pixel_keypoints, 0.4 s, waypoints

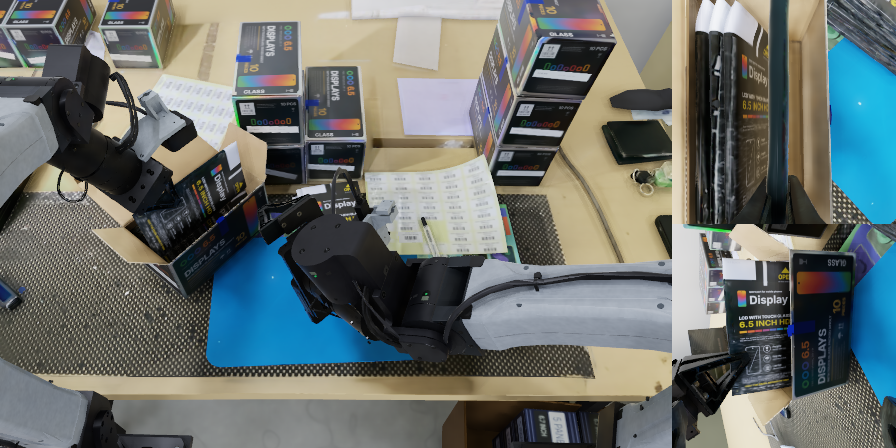R -61 23 647, -56 -31 77, 35 75 56, 97. L -224 -35 725, 36 30 88, 77 44 -47, 8. Camera 731, 1 -57 -82

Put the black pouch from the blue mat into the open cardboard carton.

R506588500428471498470582502 L283439555349488550339478545
